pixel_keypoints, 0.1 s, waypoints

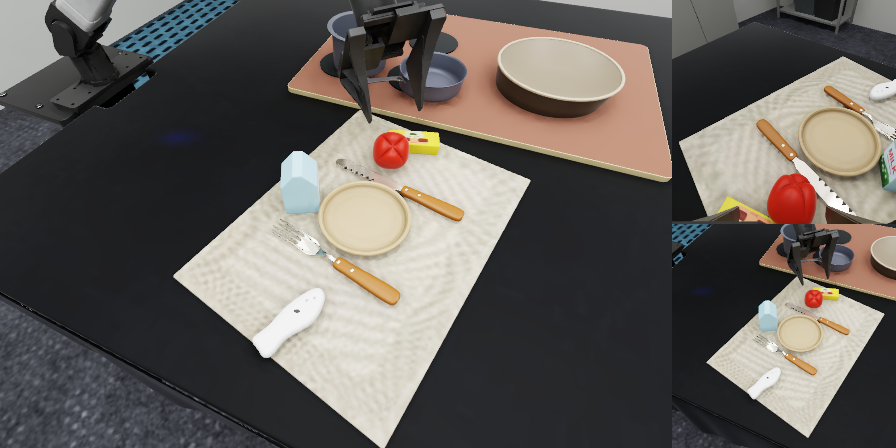R 82 -166 477, 28 95 -10, -96 27 -12, 74. Camera 374, -2 -58 -81

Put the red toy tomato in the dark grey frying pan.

R534258533586357541525379537
